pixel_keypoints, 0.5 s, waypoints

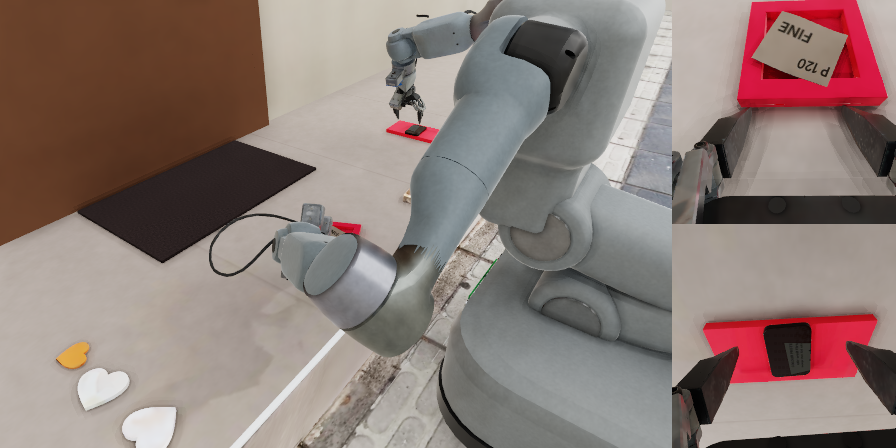R 264 -375 1631, 20 61 76, -82 -32 47, 85. L -22 71 1101, 14 10 99, 98 10 -15, 71. Camera 686, 0 -83 -56

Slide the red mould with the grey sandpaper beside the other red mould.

R570304500 L492496594518504583482498585
